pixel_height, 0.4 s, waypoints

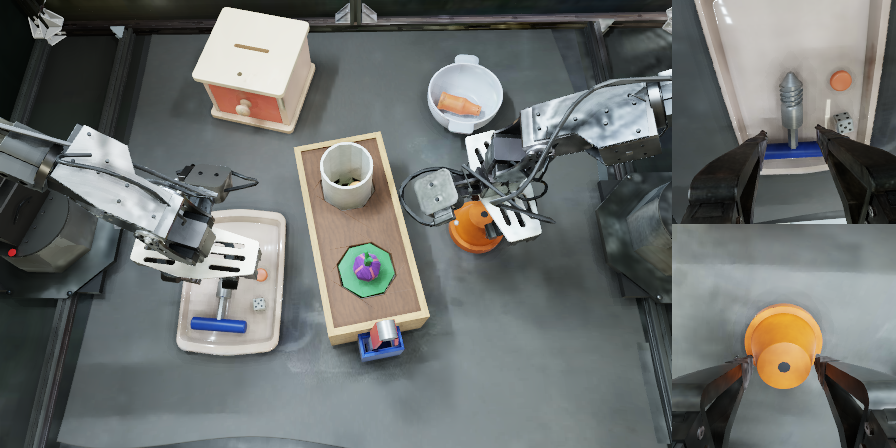R 193 638 265, -2 100 0, -25 -1 97, 50. L -192 635 169, -2 100 0, 99 2 -12, 38. Camera 696, -3 93 37, 100 4 0

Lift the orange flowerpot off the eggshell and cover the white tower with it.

R502207108500502499479 L216282068499502497501
